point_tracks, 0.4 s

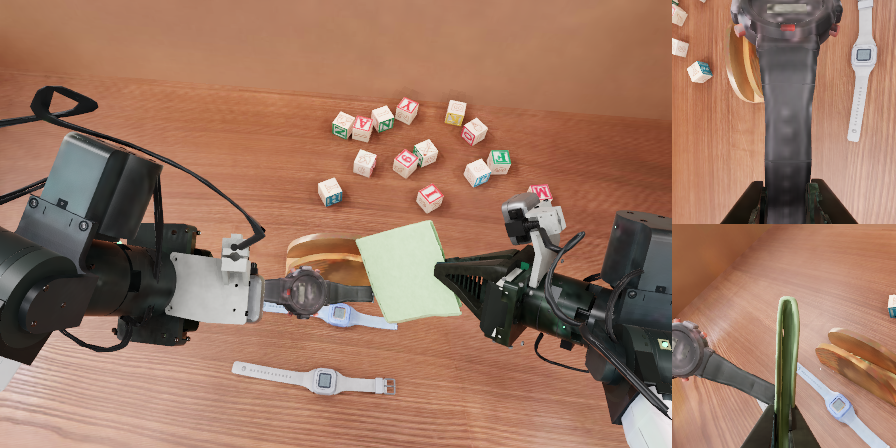R 118 48 598, -79 -25 56, 61 -28 74, 5. L -122 62 570, 39 14 91, -7 99 -13, 17. Camera 805, 2 -50 -87
0: (567.6, 308.7, 0.531)
1: (444.4, 274.4, 0.589)
2: (455.6, 266.1, 0.608)
10: (124.0, 280.3, 0.461)
11: (210.5, 306.0, 0.568)
12: (214.1, 268.4, 0.573)

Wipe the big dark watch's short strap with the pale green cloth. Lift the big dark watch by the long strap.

0: (632.6, 309.7, 0.500)
1: (496.0, 273.7, 0.558)
2: (503.8, 266.4, 0.573)
10: (124.0, 280.5, 0.461)
11: (211.4, 297.3, 0.569)
12: (213.4, 277.0, 0.572)
